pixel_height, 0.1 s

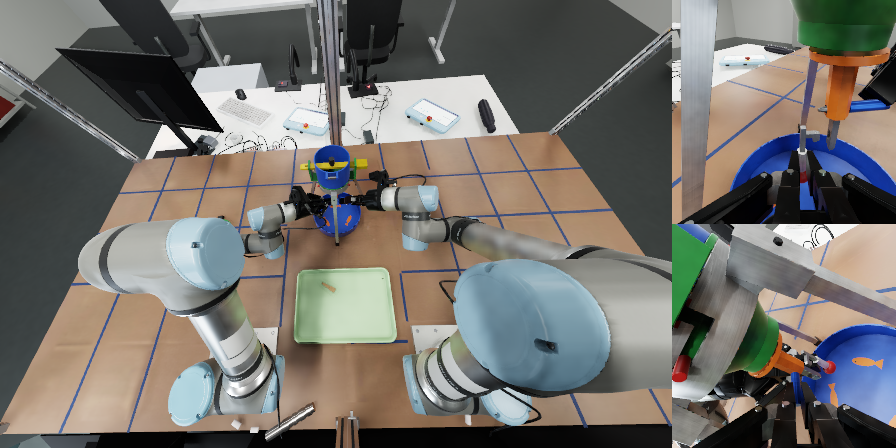R -8 632 380, -83 49 28, 56 75 36, 8. L -64 696 419, 80 40 45, 51 -4 -86, 9. Camera 813, -5 91 41, 100 5 0

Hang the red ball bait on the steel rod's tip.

R343201181500500500492 L330202117500499499491
